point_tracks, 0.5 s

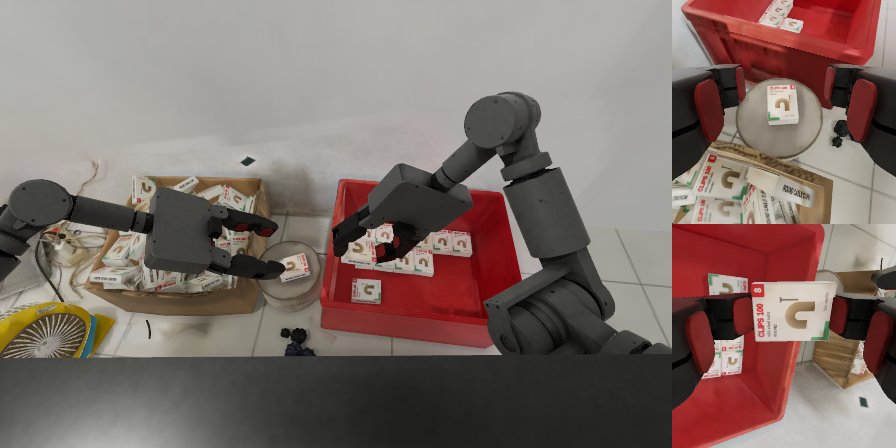R 61 71 797, -46 51 73, -89 -22 -40, 59. L -162 64 822, 72 23 65, 20 83 -52, 106. Base. Camera 968, -1 -56 -83
0: (388.1, 228.7, 0.709)
1: (373.7, 255.6, 0.813)
2: (346.4, 249.7, 0.781)
10: (229.1, 239.9, 0.744)
11: (275.7, 271.3, 0.789)
12: (270.7, 228.5, 0.854)
base: (0.000, 0.000, 0.000)

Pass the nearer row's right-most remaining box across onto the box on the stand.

0: (388.1, 228.8, 0.709)
1: (371.8, 255.2, 0.810)
2: (348.4, 250.1, 0.783)
10: (255.1, 240.6, 0.747)
11: (298.1, 275.3, 0.786)
12: (293.5, 233.7, 0.859)
base: (0.000, 0.000, 0.003)
